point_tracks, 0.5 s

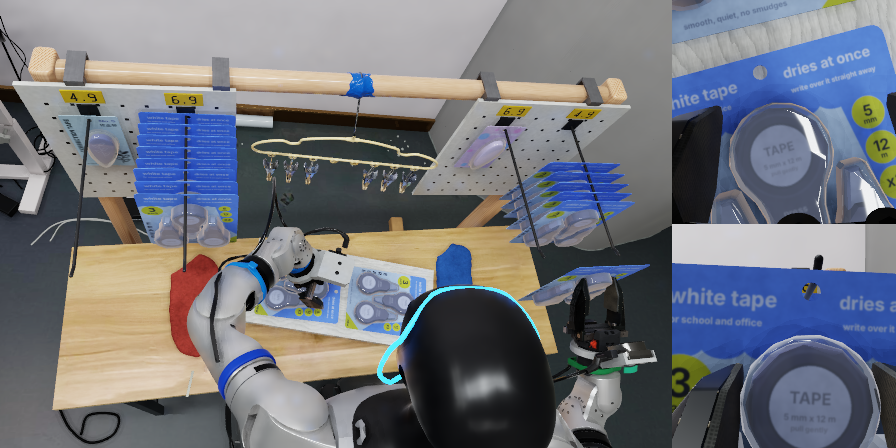R 396 92 733, -1 -99 -13, 98 -3 20, 47. L -21 124 916, 37 53 76, -26 85 -46, 63. Camera 939, 19 -41 -89
0: (593.4, 361.4, 0.748)
1: (578.7, 286.5, 0.726)
2: (617.5, 284.1, 0.739)
10: (297.5, 259.6, 0.824)
11: (318.7, 310.4, 0.897)
12: (330.4, 270.1, 0.936)

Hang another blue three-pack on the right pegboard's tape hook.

0: (596.5, 361.3, 0.747)
1: (586.5, 285.4, 0.731)
2: (614.7, 284.0, 0.739)
10: (294.9, 254.3, 0.827)
11: (314.6, 305.9, 0.900)
12: (328.0, 266.2, 0.938)
